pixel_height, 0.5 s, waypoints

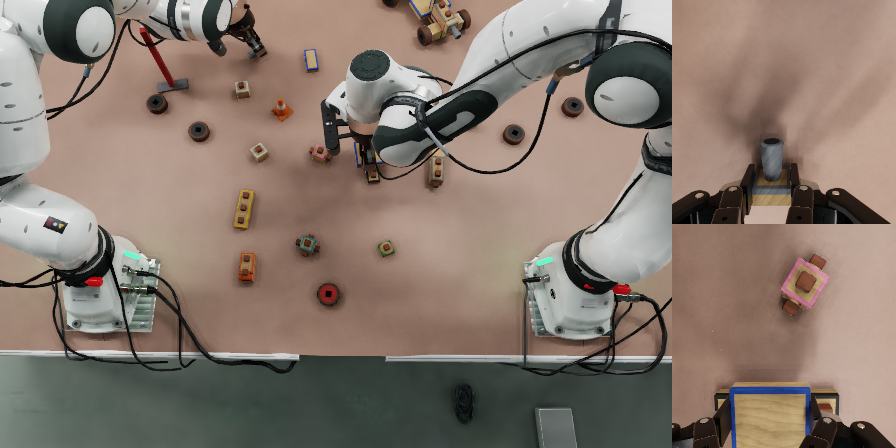R 66 1078 536, 1 100 0, -12 0 99, 64. L -210 1107 868, 23 96 14, -52 0 85, 32. Camera 1123, 0 95 31, 100 0 0

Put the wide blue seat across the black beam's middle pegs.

R361155035499500501460 L259049015500500500469
